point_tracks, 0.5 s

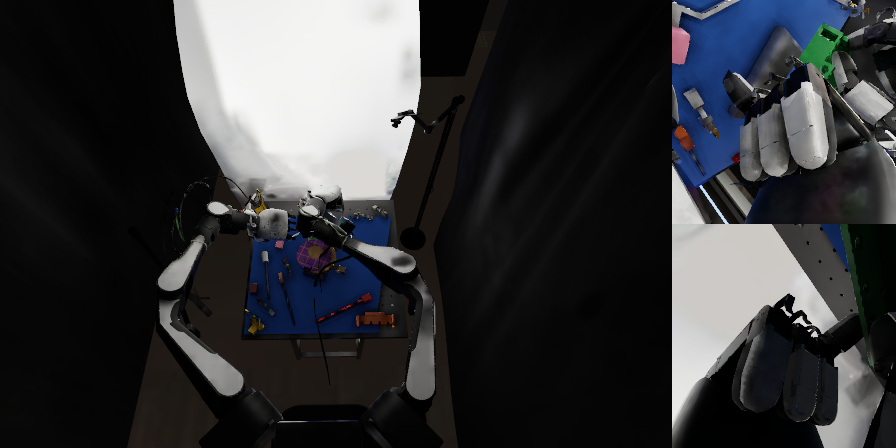R -35 -17 1316, -38 35 85, -35 80 -49, 4, tips 47 88 63, 48 58 68, 27 75 4, 40 74 -11, 54 71 -26. L -190 43 1315, 5 71 70, 100 1 -8, 39, tips 29 -108 73, 29 -45 76, 13 -73 13, 26 -76 -3, 41 -77 -15. Camera 1206, 0 -53 -85
0: (339.8, 204.0, 1.214)
1: (326.5, 215.8, 1.322)
2: (323.9, 221.7, 1.310)
3: (0.047, 0.088, 0.063)
4: (0.048, 0.058, 0.068)
5: (0.027, 0.075, 0.004)
6: (0.040, 0.074, -0.011)
7: (0.054, 0.071, -0.026)
10: (271.1, 209.8, 1.232)
11: (286.1, 237.4, 1.313)
12: (268.0, 237.2, 1.318)
13: (0.029, -0.108, 0.073)
14: (0.029, -0.045, 0.076)
15: (0.013, -0.073, 0.013)
16: (0.026, -0.076, -0.003)
17: (0.041, -0.077, -0.015)

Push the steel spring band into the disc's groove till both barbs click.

0: (339.2, 204.0, 1.214)
1: (325.6, 216.5, 1.321)
2: (323.4, 221.4, 1.311)
10: (274.0, 215.6, 1.239)
11: (286.7, 240.2, 1.330)
12: (269.8, 238.4, 1.335)
13: (0.028, -0.108, 0.073)
